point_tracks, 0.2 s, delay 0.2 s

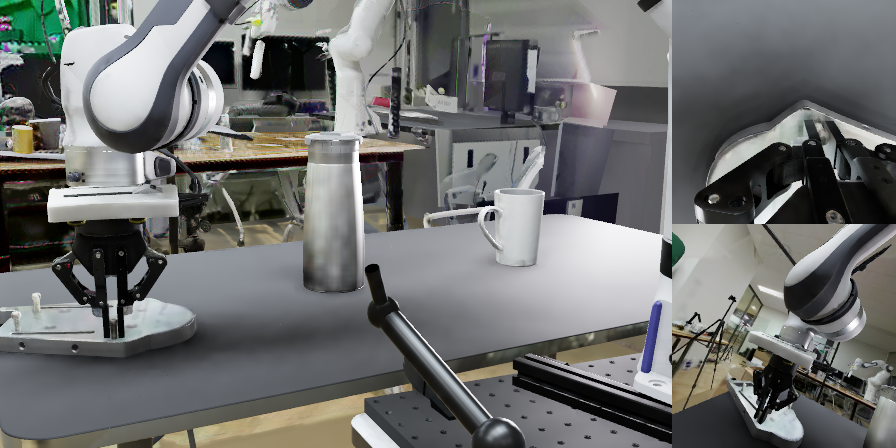R -263 121 977, 0 98 19, -97 5 -24, 13. Camera 338, 0 -98 -19
0: (108.5, 226.3, 0.955)
1: (128.0, 324.7, 0.981)
2: (99.6, 326.8, 0.973)

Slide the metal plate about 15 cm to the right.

0: (112.6, 203.1, 0.962)
1: (126.4, 304.0, 0.975)
2: (108.8, 305.2, 0.971)
